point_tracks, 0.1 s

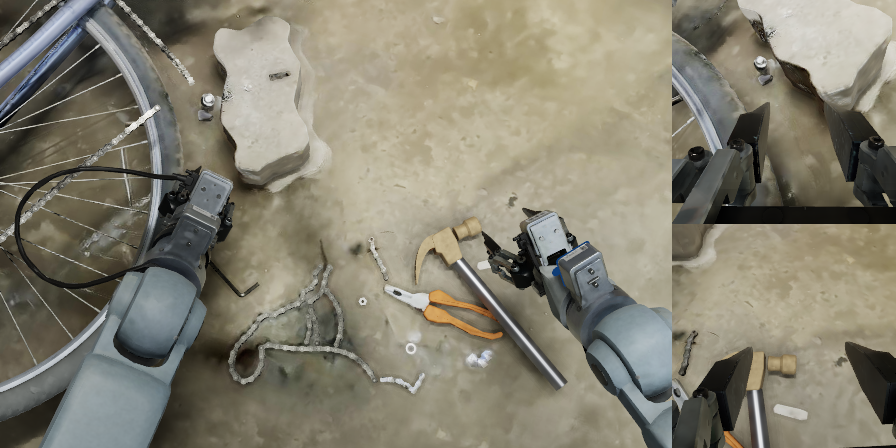R 228 0 1123, -30 -45 84, 87 -48 5, 64. L -169 -64 1139, 7 -54 84, 88 42 20, 36. Camera 1264, 0 -23 -97
0: (551.8, 268.5, 1.022)
1: (478.8, 239.2, 1.120)
2: (532.7, 209.2, 1.125)
10: (192.8, 224.9, 1.038)
11: (230.4, 186.3, 1.145)
12: (192.8, 168.4, 1.134)

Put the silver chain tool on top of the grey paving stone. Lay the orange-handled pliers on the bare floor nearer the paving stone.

0: (541.5, 276.7, 1.037)
1: (469.3, 259.4, 1.140)
2: (517.3, 223.0, 1.145)
10: (191.7, 203.9, 1.058)
11: (224.9, 173.0, 1.169)
12: (192.0, 150.8, 1.154)
